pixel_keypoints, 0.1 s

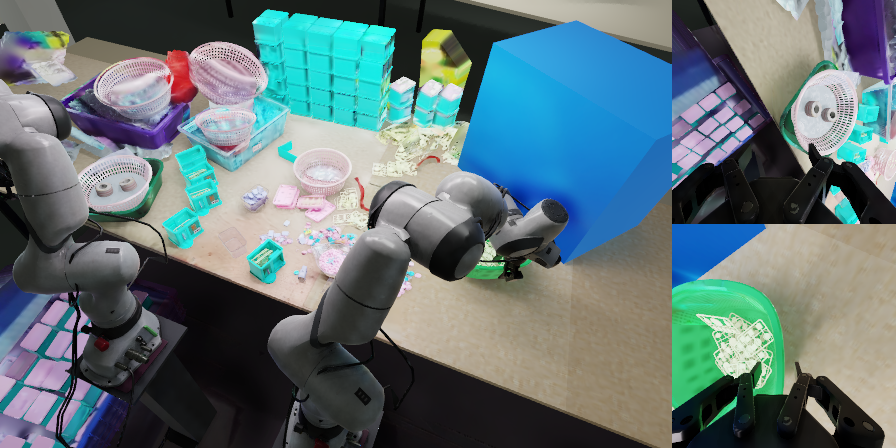R 507 136 1245, -1 48 88, 9 87 -48, 57. L -985 -110 1319, 33 40 86, 70 -71 6, 88. Camera 1117, 0 -65 -76

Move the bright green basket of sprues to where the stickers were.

R687526445666537449673569451 L164422500216431500189469500
